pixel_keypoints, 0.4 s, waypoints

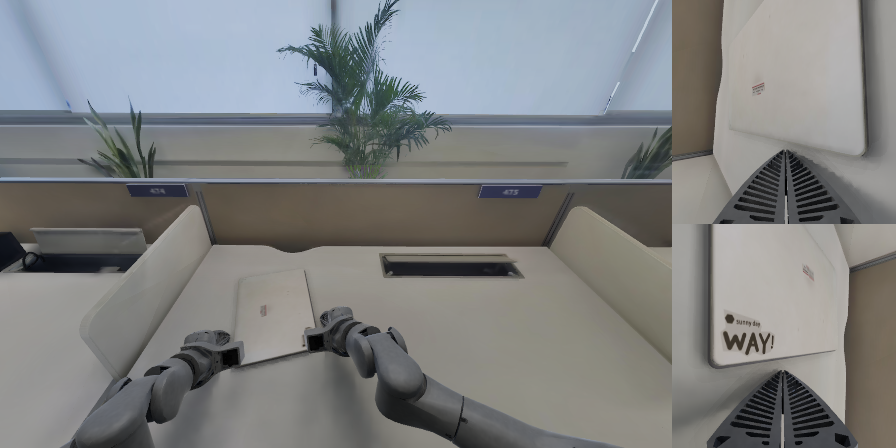R -34 278 792, -32 15 94, -15 -98 11, 0. L -302 311 737, -6 14 99, 15 98 -13, 0. Base. Camera 670, 0 -85 -53

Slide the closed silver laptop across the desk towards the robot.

R501654500488647500487637500 L373690501390675501389663500 B500500500
